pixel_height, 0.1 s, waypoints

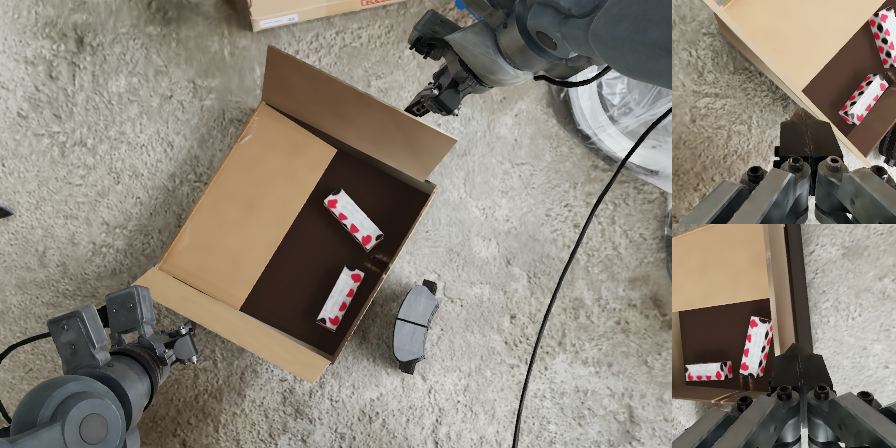R 86 1167 360, -50 86 -11, 47 37 80, 0. L -166 1166 107, 23 89 40, 90 -35 25, 0. Camera 1331, 0 98 19, 100 0 0

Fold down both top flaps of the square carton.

R397134168500502500500 L205300169500500500500
